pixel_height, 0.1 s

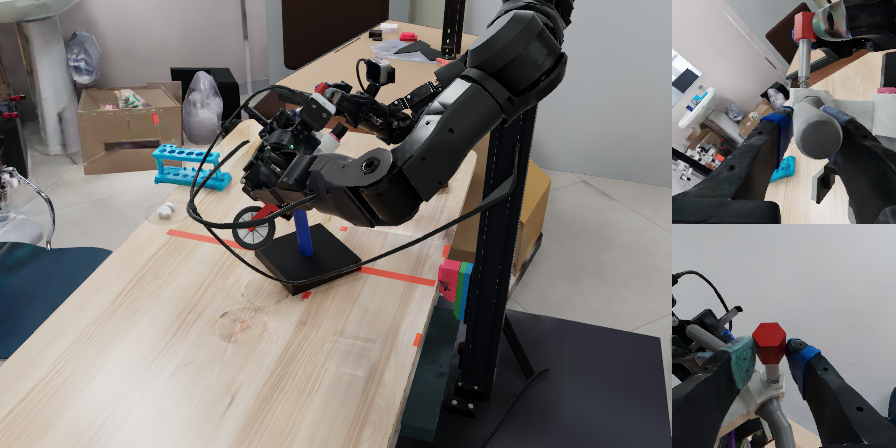R -20 475 1143, -65 -57 -51, -58 -6 81, 19. L -60 493 1059, 17 2 99, 75 64 -14, 15. Camera 776, 0 55 84, 100 0 0

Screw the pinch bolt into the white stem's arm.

R321094297500500500481 L299121283500500500485
